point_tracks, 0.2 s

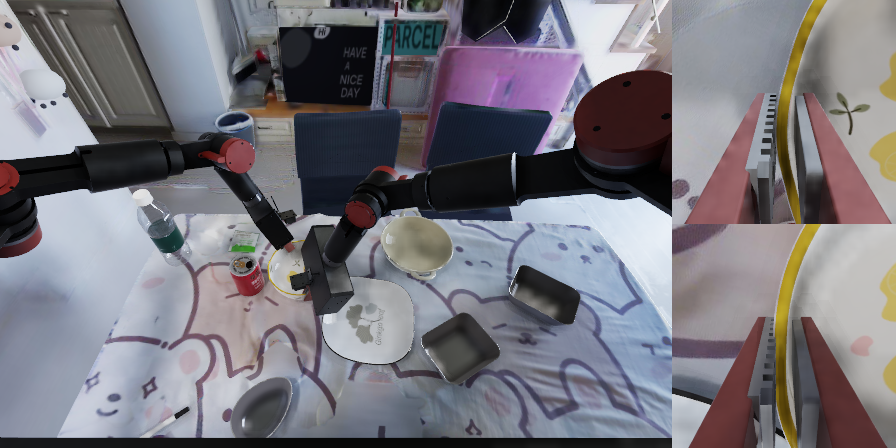R -57 148 674, -32 57 76, -25 -82 51, 5. L -113 50 757, 33 62 71, 49 53 -69, 7. Base. Head 0 49. Camera 670, 0 -66 -75
0: (325.9, 268.0, 0.584)
1: (310.1, 300.0, 0.668)
2: (307.6, 288.8, 0.681)
10: (262.9, 212.3, 0.672)
11: (290.3, 248.3, 0.748)
12: (286.0, 241.8, 0.766)
base: (0.000, 0.000, 0.000)
head: (0.000, 0.849)

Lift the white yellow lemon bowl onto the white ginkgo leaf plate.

0: (334.4, 267.7, 0.561)
1: (316.5, 299.7, 0.646)
2: (314.3, 290.5, 0.656)
10: (267.9, 210.2, 0.649)
11: (295.0, 246.9, 0.727)
12: (291.5, 241.7, 0.741)
